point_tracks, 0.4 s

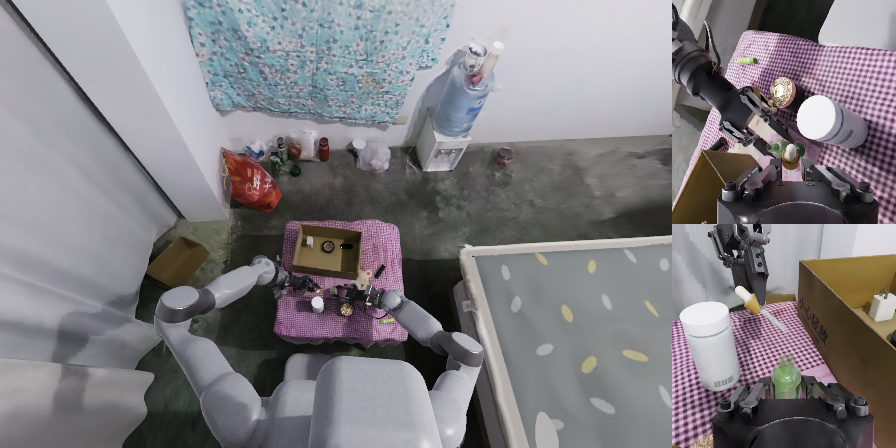R -15 300 1431, -83 -3 56, 33 -84 44, 30. L -75 280 1364, 68 36 64, -69 62 37, 19. Camera 1446, 2 -46 -89
0: (355.7, 294.9, 1.364)
1: (330.8, 296.0, 1.420)
2: (334.6, 285.6, 1.442)
10: (297.3, 282.5, 1.287)
11: (315.5, 291.7, 1.371)
12: (321.5, 286.7, 1.357)

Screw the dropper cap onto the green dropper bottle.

0: (355.7, 294.9, 1.364)
1: (331.0, 295.4, 1.421)
2: (334.3, 286.1, 1.441)
10: (306.5, 276.5, 1.270)
11: (325.9, 288.6, 1.340)
12: (328.8, 282.9, 1.343)
